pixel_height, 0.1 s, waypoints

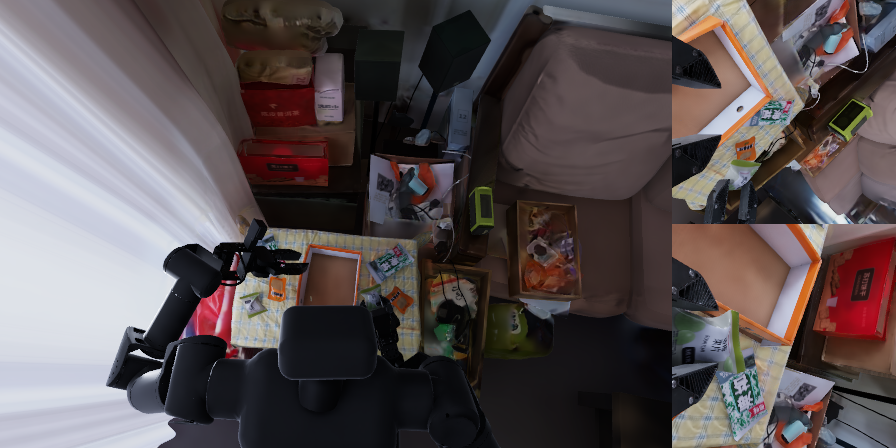R 122 1283 200, -15 65 74, 96 -7 26, 48. L -97 1198 303, 79 59 15, 48 -46 -74, 44. Camera 1417, 0 94 33, 100 0 0

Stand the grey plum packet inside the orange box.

R365293149522476496488 L303260222498505498499
